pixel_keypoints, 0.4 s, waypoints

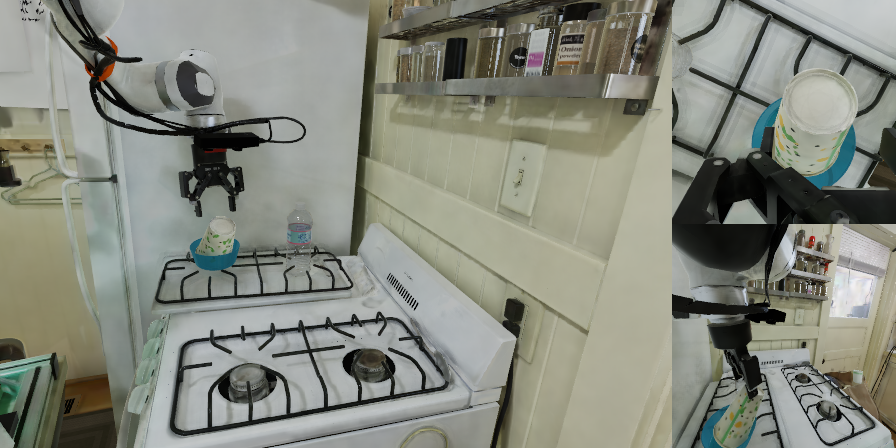R -277 -26 911, 7 98 18, -76 17 -63, 77. Camera 470, 6 -95 -32

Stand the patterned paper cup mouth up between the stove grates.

R375407503399480500362488505
